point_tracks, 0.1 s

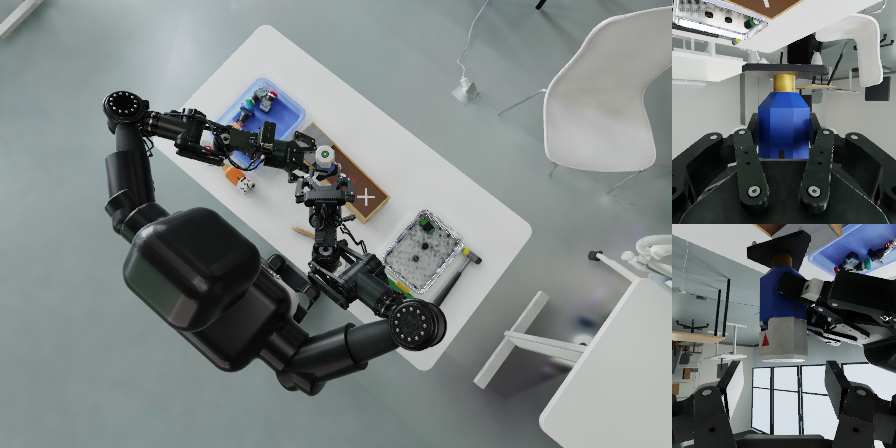R -27 -132 1004, -2 -76 65, -100 1 -2, 65. L -31 -165 1095, 94 14 33, 8 -98 18, 50. Camera 1316, 0 -18 -98
0: (325.3, 206.3, 0.927)
1: (342.2, 170.7, 1.005)
2: (307.9, 171.1, 1.004)
10: (281.2, 154.7, 1.056)
11: (325.7, 151.1, 1.102)
12: (323.4, 175.7, 1.089)

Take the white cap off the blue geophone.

0: (325.5, 199.9, 0.939)
1: (342.4, 165.3, 1.018)
2: (308.1, 165.7, 1.016)
10: (281.2, 154.7, 1.056)
11: (324.9, 158.5, 1.098)
12: (324.1, 168.2, 1.093)
